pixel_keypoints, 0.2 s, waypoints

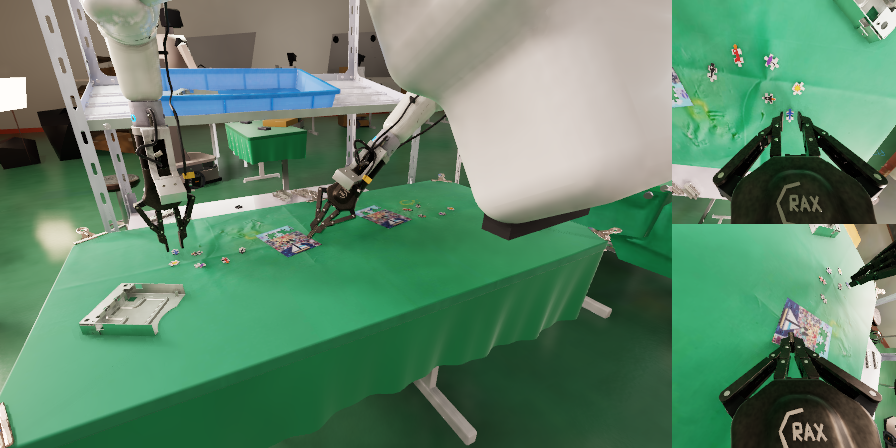R -59 26 831, -63 77 1, -76 -62 19, 0. L -368 46 780, 0 92 39, -81 23 -54, 26. Camera 381, 0 -92 -40

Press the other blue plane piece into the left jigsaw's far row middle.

R507461496478522495472514495 L329455507329533509351525508
